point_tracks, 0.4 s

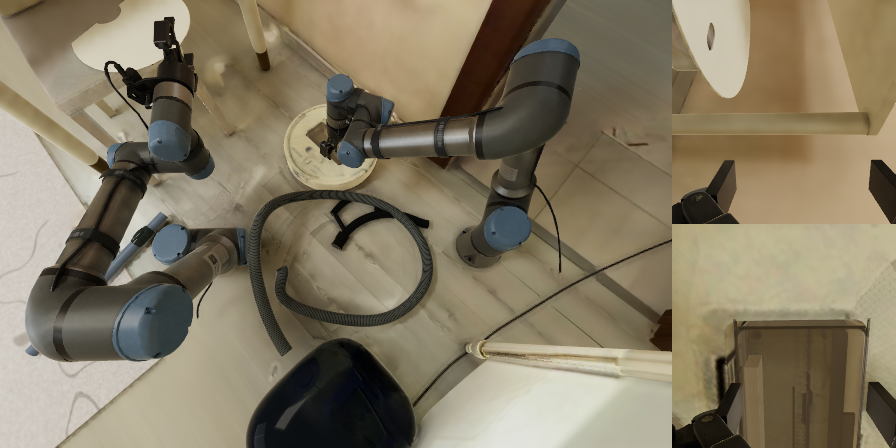R 6 -267 1115, -1 35 94, -72 65 -25, 83. L -370 -443 724, -11 -93 35, -1 -35 -94, 87. Camera 1038, -1 -34 -94
0: (338.1, 130.1, 1.002)
1: (347.6, 142.7, 1.128)
2: (327.3, 159.3, 1.102)
10: (176.3, 75.5, 0.682)
11: (167.9, 14.4, 0.674)
12: (190.3, 56.3, 0.774)

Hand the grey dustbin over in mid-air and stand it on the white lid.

0: (338.4, 129.6, 1.001)
1: (347.0, 143.1, 1.125)
2: (328.5, 158.1, 1.102)
10: (176.3, 75.4, 0.682)
11: (167.9, 14.3, 0.673)
12: (190.3, 56.3, 0.774)
